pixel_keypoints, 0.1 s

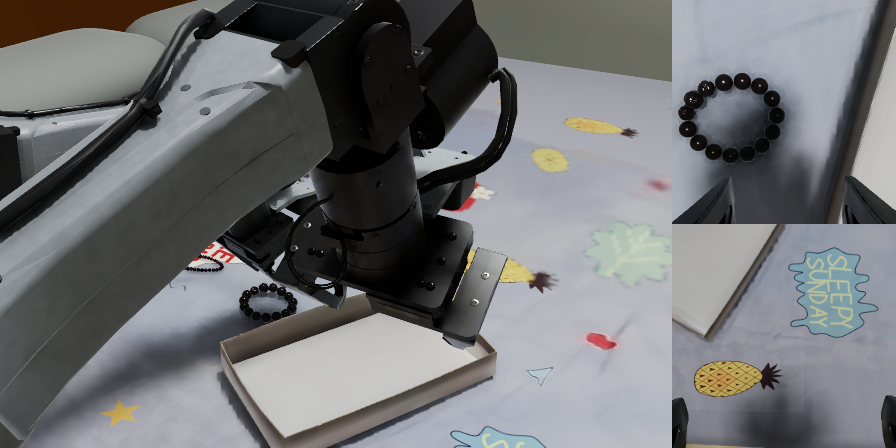R 45 64 503, 19 58 79, 89 24 -39, 97. L -86 59 902, 24 71 66, 70 35 -63, 53. Camera 852, 0 -87 -49

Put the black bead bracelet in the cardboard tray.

R537485500489595502640667498 L404464503451578505418549501
